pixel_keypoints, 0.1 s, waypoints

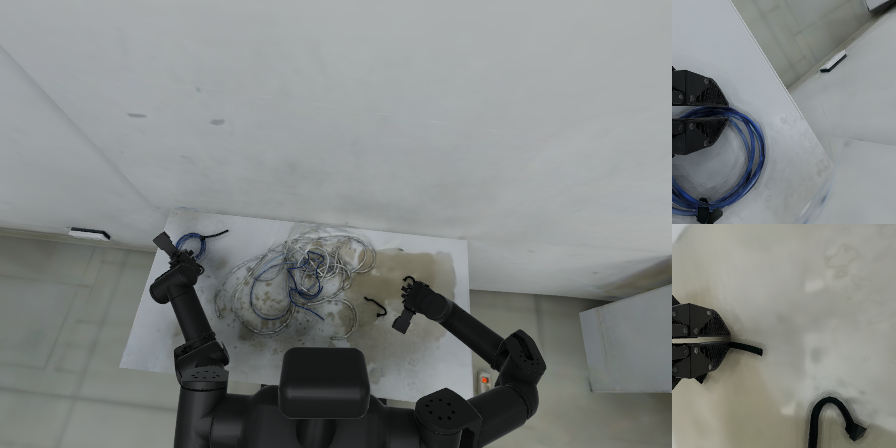R 278 252 1370, 15 12 98, -86 -47 19, 7. L -595 122 1406, -46 -6 89, 70 -64 31, 13. Camera 1363, 2 -41 -91

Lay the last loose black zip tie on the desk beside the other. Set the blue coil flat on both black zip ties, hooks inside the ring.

R576604500577603500572599499 L348555500347545499342550501
